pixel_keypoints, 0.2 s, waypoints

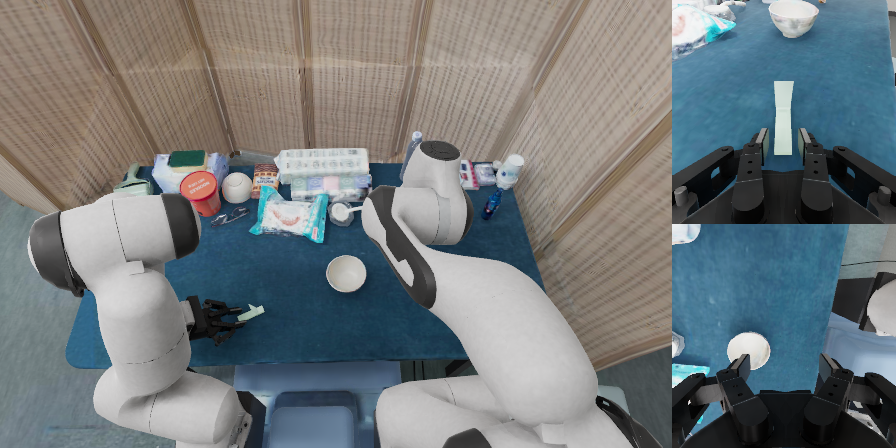R 142 73 926, -11 61 79, 13 79 -60, 71. L -281 267 1121, 73 0 68, 43 77 -47, 32. Camera 1122, 1 -52 -85

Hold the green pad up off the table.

R562495515545523508554566511 L362650502405649503400630500
